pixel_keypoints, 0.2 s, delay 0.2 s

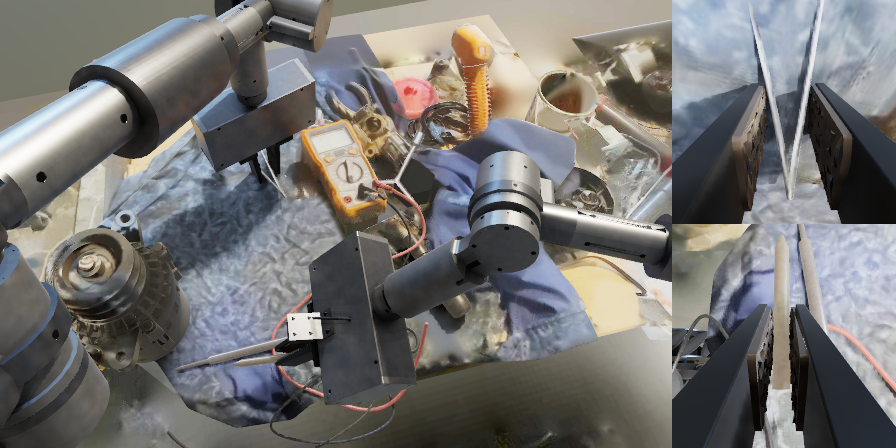R -51 148 587, -61 45 65, -13 -87 48, 7. L -103 -82 747, -3 44 90, 84 -48 26, 20. Camera 647, 0 -49 -87

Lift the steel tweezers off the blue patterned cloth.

R524637509458702511457676505 L422328476442400479420416480
